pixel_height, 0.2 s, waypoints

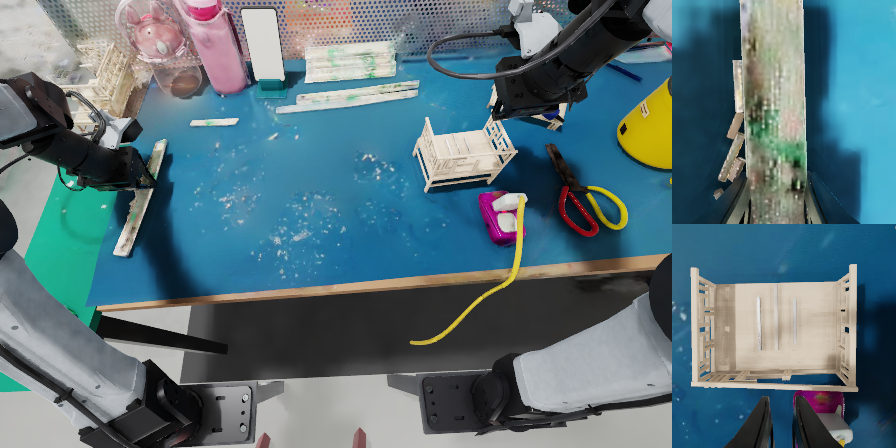R 254 354 354, -5 95 32, 99 0 15, 13. L -377 526 334, 18 96 22, 98 -18 -2, 28. Camera 543, 0 91 42, 100 0 0

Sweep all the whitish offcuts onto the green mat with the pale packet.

R503111189500500500499 L137183021498499501472
